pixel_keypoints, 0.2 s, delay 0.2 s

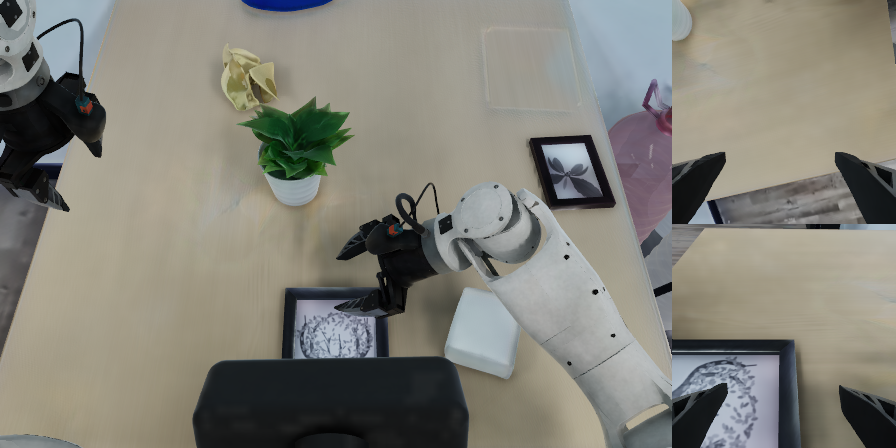R 17 86 862, -77 34 55, 0 -85 53, 79. L -312 -58 695, 2 52 85, -27 83 -50, 79. Camera 847, -1 -53 -85

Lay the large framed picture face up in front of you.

R622542439548633443546535449 L194324500220479498262379502
